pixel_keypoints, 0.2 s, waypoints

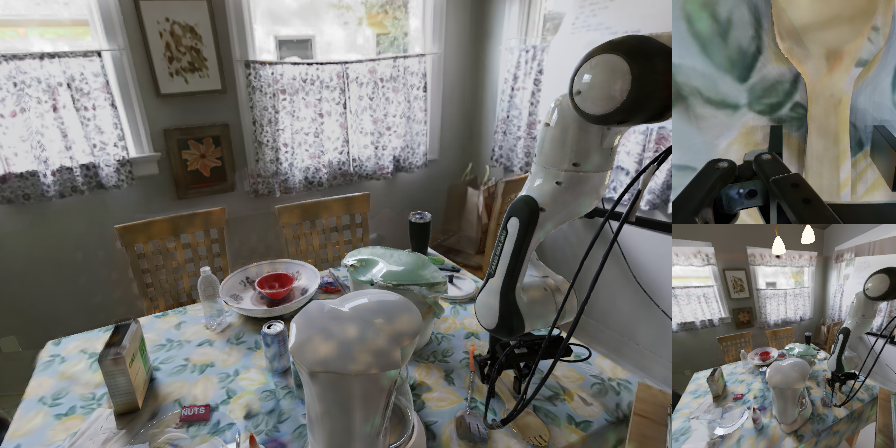R 379 378 859, 7 96 28, -99 10 -8, 56. Camera 701, -6 -93 -37

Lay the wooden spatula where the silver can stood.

R670681500675748498660751502
